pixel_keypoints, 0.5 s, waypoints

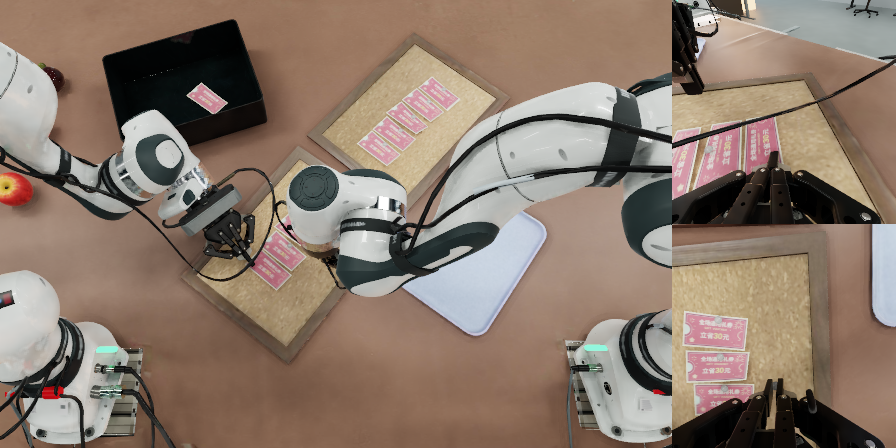R -27 65 1022, 2 32 95, 76 61 -22, 9. L -181 77 1055, 52 77 36, -76 61 -21, 0. Camera 1038, -1 -34 -94

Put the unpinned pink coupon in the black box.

R586524480574547481581556483 L375476496405548496415536498
